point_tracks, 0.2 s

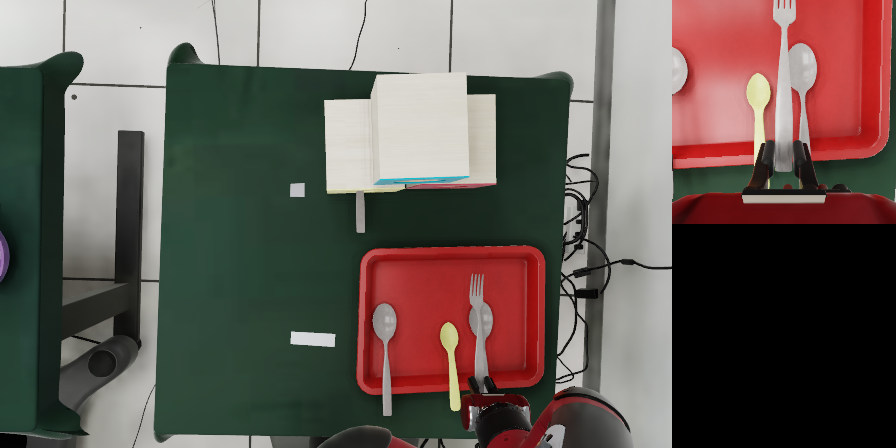R 248 272 959, -2 -29 96, 100 1 2, 15. Camera 1050, 1 2 -100
0: (501.6, 427.5, 0.844)
1: (470.4, 383.1, 0.959)
2: (491.0, 383.2, 0.960)

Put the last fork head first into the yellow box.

0: (460.7, 402.7, 0.835)
1: (438.8, 360.4, 0.949)
2: (450.6, 360.2, 0.949)
